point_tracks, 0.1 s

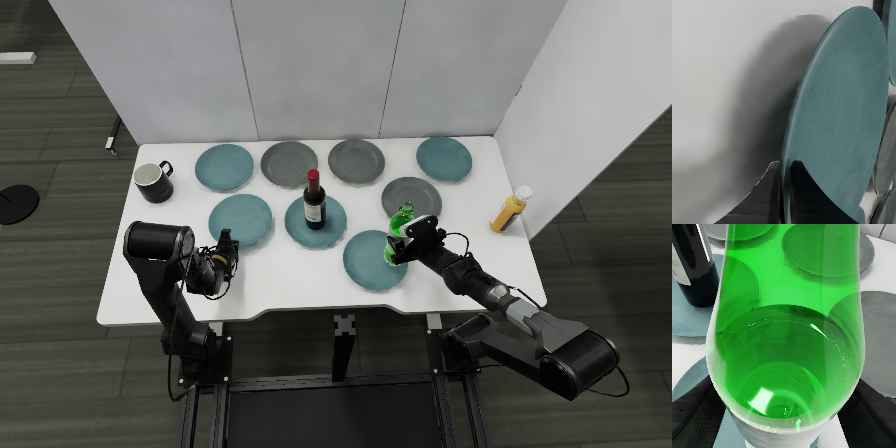R 164 26 974, -43 -35 83, 86 -43 26, 60. L -283 59 1096, 7 -34 94, 9 -94 -34, 4. Camera 1032, 2 -49 -87
0: (433.2, 254.8, 0.874)
1: (388.9, 241.7, 0.963)
2: (415.5, 227.5, 0.984)
10: (219.1, 264.0, 0.983)
11: (234.0, 241.4, 1.092)
12: (234.0, 249.3, 1.100)

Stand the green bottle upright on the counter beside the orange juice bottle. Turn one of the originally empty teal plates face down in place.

0: (452.6, 249.9, 0.860)
1: (414.3, 227.1, 0.954)
2: (438.1, 220.0, 0.965)
10: (211.9, 259.6, 0.925)
11: (227.8, 227.1, 1.018)
12: (227.1, 233.1, 1.030)
